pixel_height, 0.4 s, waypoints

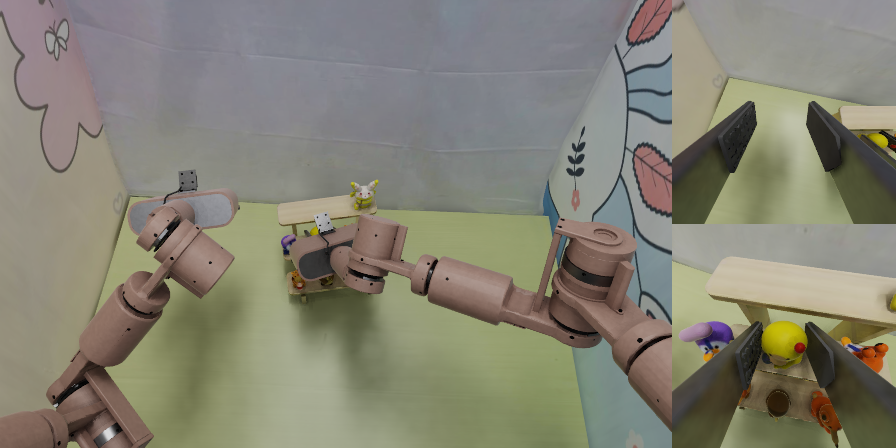R -34 928 548, -23 71 66, 94 0 33, 38. L -241 797 537, -9 77 64, 99 -1 15, 48. Camera 1062, 0 85 52, 100 0 0

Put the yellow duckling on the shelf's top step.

R322224175500500500494 L201202265500500500501
